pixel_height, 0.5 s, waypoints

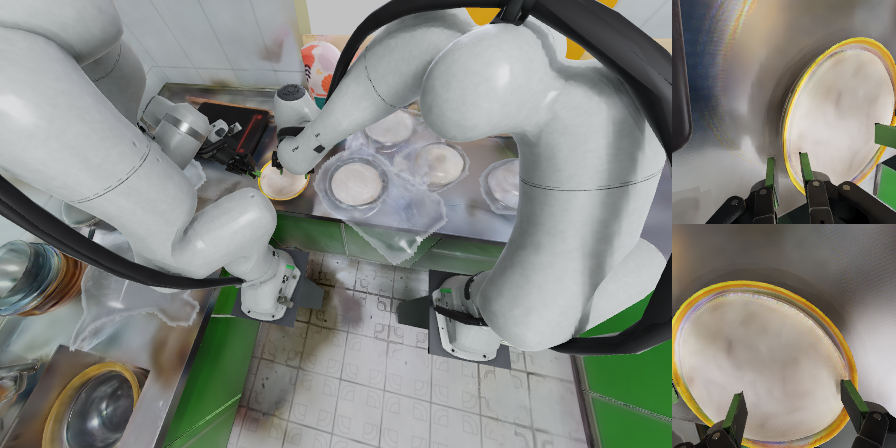R -219 677 489, -24 97 1, 97 24 -9, 88. L -371 674 499, 47 88 -5, 88 -47 -8, 24. Camera 924, -8 92 38, 100 9 0

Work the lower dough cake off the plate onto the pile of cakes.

R291176240500500500500 L259175242500500500499
